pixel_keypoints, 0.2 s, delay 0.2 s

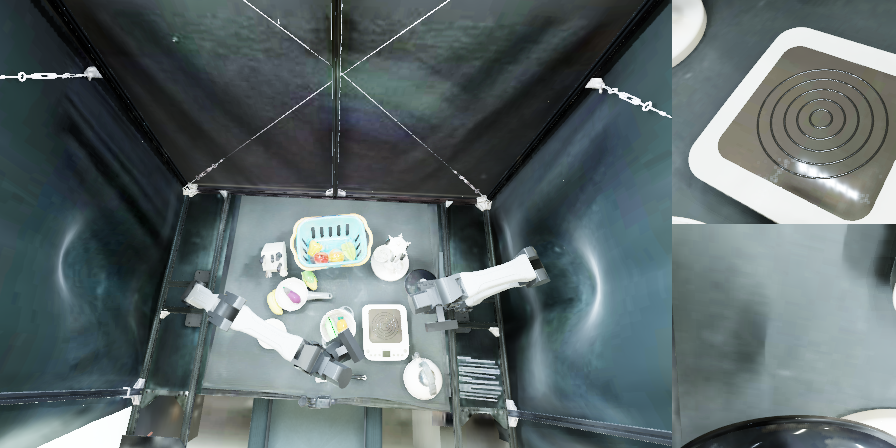R 293 197 1221, -3 20 98, -99 12 -5, 23. L 40 378 1189, 65 -22 73, 51 84 -20, 4. Camera 1331, 0 -39 -92

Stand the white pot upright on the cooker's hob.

R598586500591588500584589501 L502683489532677475532670474
